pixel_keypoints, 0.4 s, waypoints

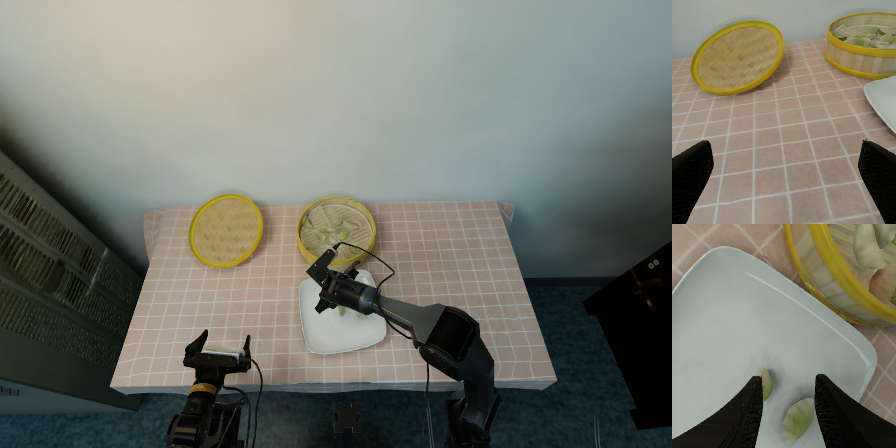R 2 186 969, 1 22 98, 70 -70 15, 34. L -270 282 864, 4 -55 83, 99 12 3, 99. Camera 1005, -2 -57 -82

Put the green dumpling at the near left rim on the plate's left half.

R504546548489571531496540543 L375738500415674500367666500
